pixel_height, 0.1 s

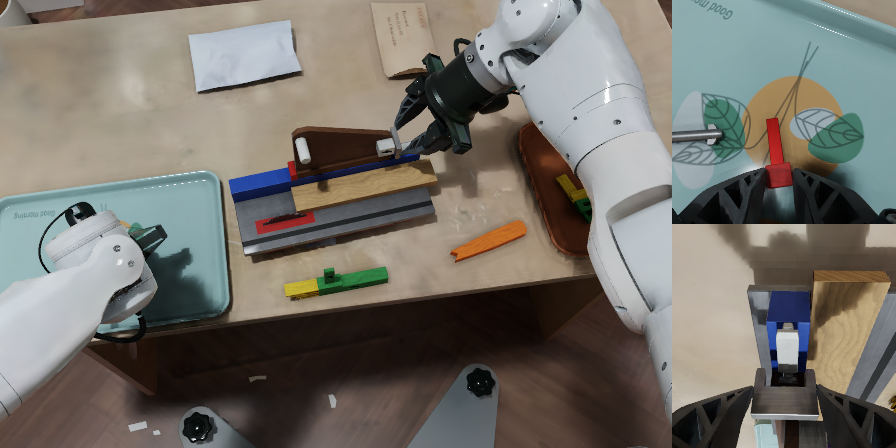R 90 719 484, -57 82 -8, 22 5 -97, 36. L -313 804 330, -29 87 41, 81 0 58, 15. Camera 824, 0 90 43, 100 0 0

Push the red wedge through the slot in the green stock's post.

R397142095498502501464 L116261020500500500485
